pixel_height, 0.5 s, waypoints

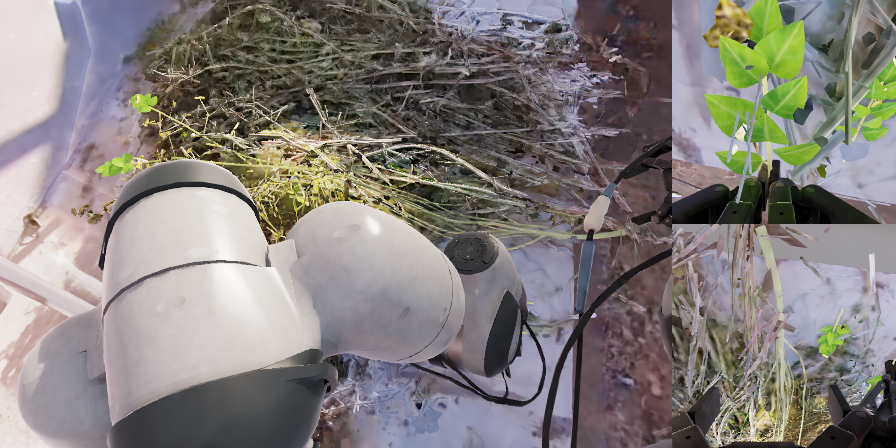R 442 663 356, -56 82 6, -10 0 -100, 89. L 255 811 159, 38 92 -11, 9 9 99, 5. Camera 915, -10 89 45, 99 11 0

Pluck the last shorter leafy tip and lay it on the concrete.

R627199251500500500499 L514341032500500499499
